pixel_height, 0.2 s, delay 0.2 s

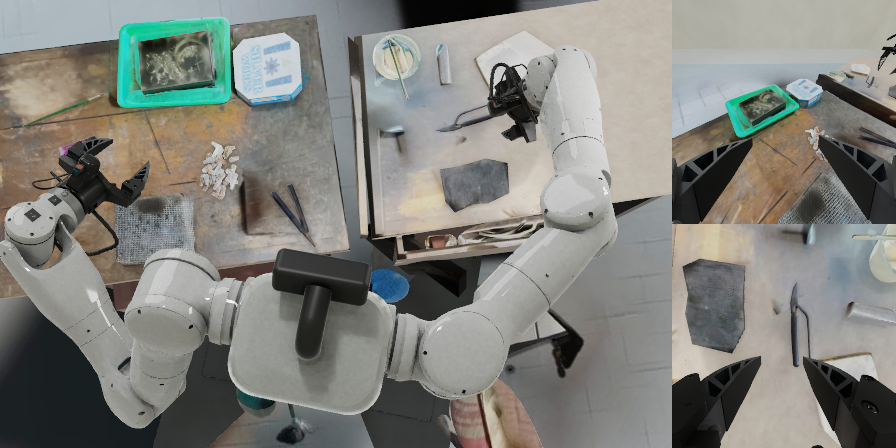R 344 1637 480, -22 98 -2, -26 -3 96, 54. L -388 1509 369, 45 58 68, 84 -2 -53, 90. Camera 1691, 0 99 16, 100 0 0

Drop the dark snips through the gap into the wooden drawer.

R497106029497491495499
